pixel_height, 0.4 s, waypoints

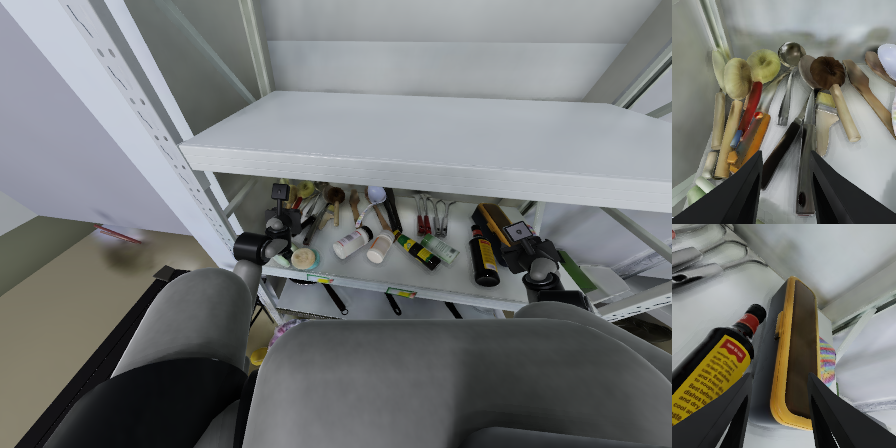R 533 444 356, 28 38 88, 77 -64 3, 40. L -139 415 457, 12 40 91, 99 0 -13, 34. Base. Camera 574, 0 72 70, 100 0 0

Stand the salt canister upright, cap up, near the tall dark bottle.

R512244129498500504502 L293213159500500500501 B500500500
